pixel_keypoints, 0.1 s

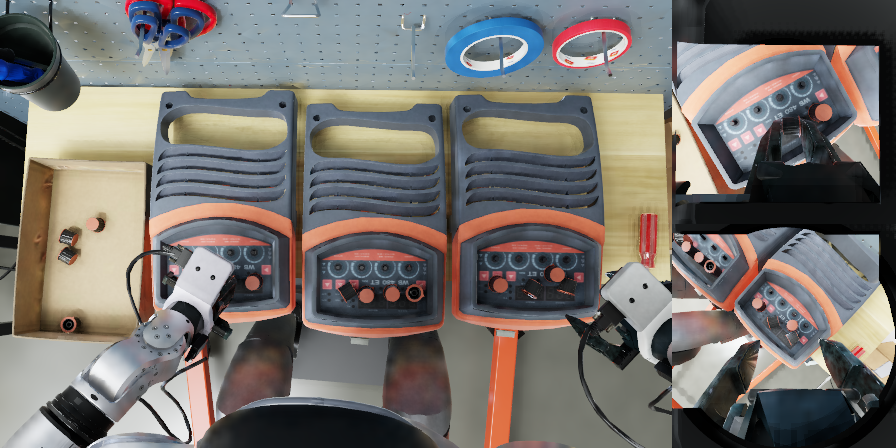R 312 91 685, -36 -28 89, 71 -70 6, 69. L -151 75 763, 26 -37 89, 87 50 -5, 19. Camera 855, -2 -10 -99

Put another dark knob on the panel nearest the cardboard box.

R844681500730652500782571500 L346656500410600498376570500
